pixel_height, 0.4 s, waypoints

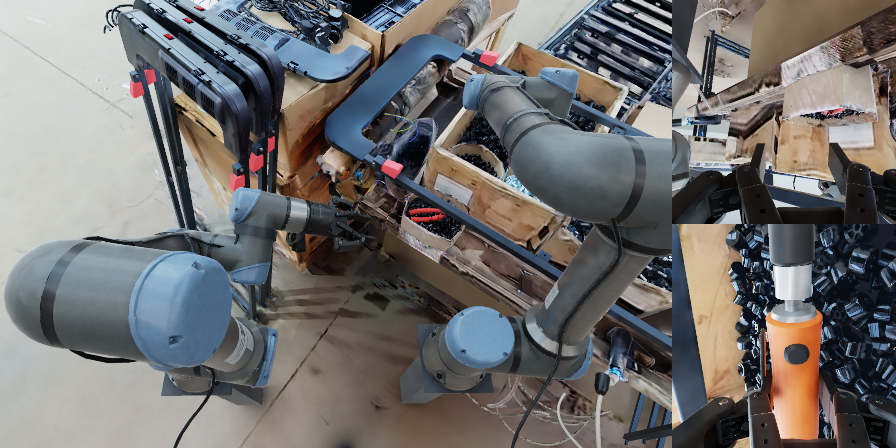R 538 838 795, 34 54 77, -30 84 -45, 37. L 70 838 454, 87 48 7, -11 6 99, 53. Camera 1016, -1 87 49, 100 1 0

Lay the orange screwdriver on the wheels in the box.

R529122144502501500520 L368229178500500500499
